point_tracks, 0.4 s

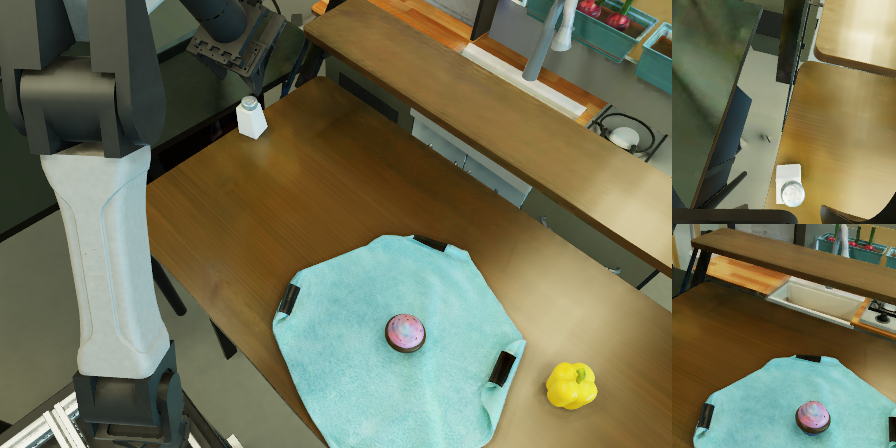R -147 -216 757, 22 17 96, 85 45 -27, 64. Camera 619, 0 -55 -83
0: (200.6, 40.0, 0.642)
1: (216.8, 71.1, 0.769)
2: (261.1, 91.9, 0.746)

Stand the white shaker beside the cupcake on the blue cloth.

0: (201.8, 51.7, 0.660)
1: (218.2, 84.2, 0.787)
2: (261.3, 103.4, 0.761)
